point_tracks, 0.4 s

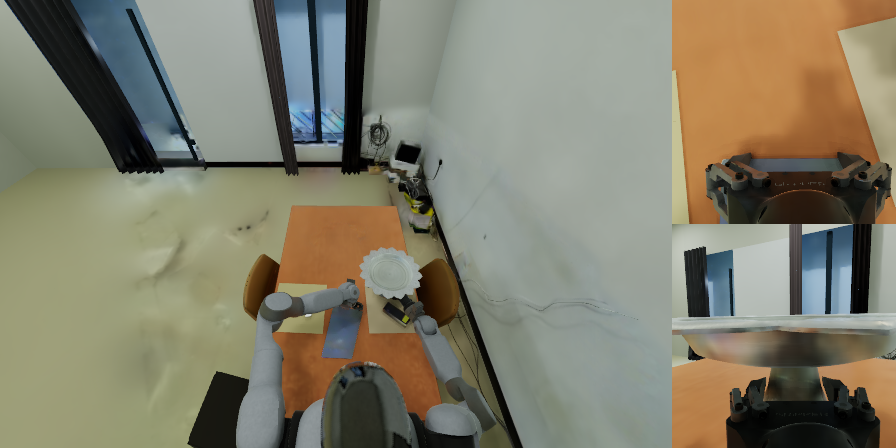R 279 289 1346, -43 -62 66, 90 -31 29, 67. L 72 452 1372, 7 49 87, 97 16 -17, 102. Camera 1300, -1 -70 -72
0: (402.1, 296.6, 1.267)
1: (381.6, 281.6, 1.333)
2: (395.4, 275.4, 1.359)
10: (348.6, 302.6, 1.268)
11: (360.3, 309.8, 1.362)
12: (338.3, 305.1, 1.383)

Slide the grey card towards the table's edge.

0: (402.2, 296.6, 1.267)
1: (384.9, 280.1, 1.339)
2: (392.2, 276.8, 1.353)
10: (348.6, 307.0, 1.251)
11: (360.7, 315.0, 1.342)
12: (338.6, 308.9, 1.367)
